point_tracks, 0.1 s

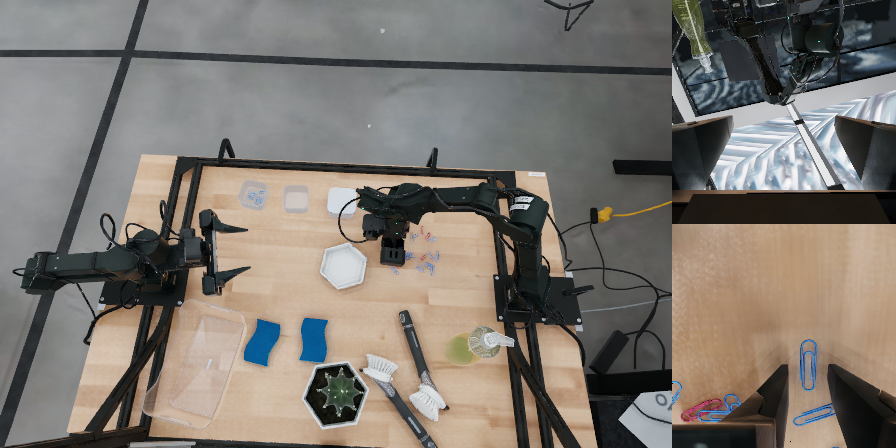R 152 46 1114, -2 40 92, 12 -91 39, 21. L -203 56 896, 99 -12 3, -12 -97 23, 80. Camera 1052, 2 -39 -92
0: (398.1, 223.2, 1.004)
1: (390.5, 247.4, 1.106)
2: (391.5, 233.8, 1.122)
10: (189.9, 255.7, 0.892)
11: (242.8, 227.4, 0.907)
12: (245.9, 271.6, 0.884)

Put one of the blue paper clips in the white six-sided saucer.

0: (398.0, 223.9, 1.006)
1: (390.8, 247.4, 1.109)
2: (391.6, 235.0, 1.124)
10: (189.9, 255.7, 0.892)
11: (242.8, 227.5, 0.907)
12: (245.9, 271.7, 0.884)
